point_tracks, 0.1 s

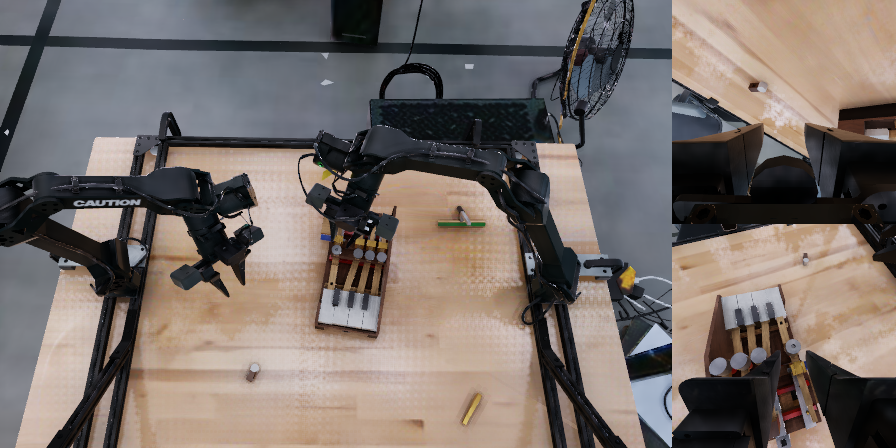R 10 30 986, -31 76 57, -91 -41 6, 27. L -197 119 941, 29 84 46, 68 -51 52, 32. Camera 1040, 2 -42 -91
0: (361.1, 191.3, 0.918)
1: (351.7, 243.9, 0.985)
2: (330.3, 234.2, 0.988)
10: (208.0, 233.7, 0.887)
11: (243.9, 278.0, 0.955)
12: (222.5, 293.7, 0.928)

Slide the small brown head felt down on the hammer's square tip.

0: (362.4, 201.7, 0.882)
1: (346.0, 251.1, 0.956)
2: (324.8, 240.1, 0.953)
10: (217.8, 258.7, 0.862)
11: (249.0, 298.6, 0.944)
12: (224.0, 311.0, 0.928)
